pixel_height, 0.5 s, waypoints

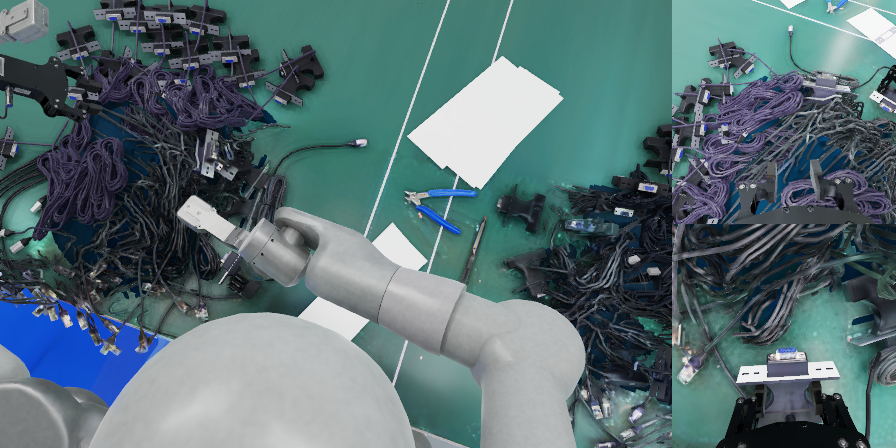R -161 1011 307, -32 93 20, 52 0 85, 41. L -376 794 516, 69 71 14, 19 1 -98, 32. Camera 1044, 0 93 36, 100 0 0

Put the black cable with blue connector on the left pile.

R244271024500499499459 L089097249500500500501
